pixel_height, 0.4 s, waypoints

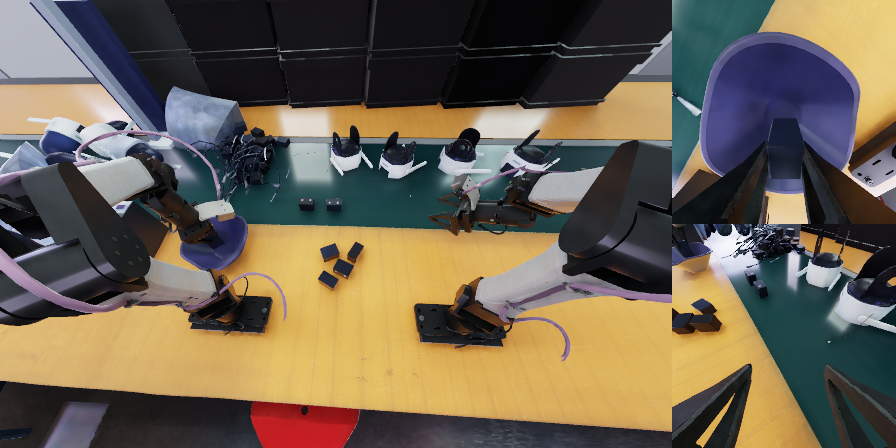R 280 479 359, -71 51 48, 56 0 83, 72. L -367 503 293, 7 100 4, 58 -1 -82, 30. Camera 594, -2 84 55, 100 3 0

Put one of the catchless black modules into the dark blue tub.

R439209116500501500501 L215239066501498499490
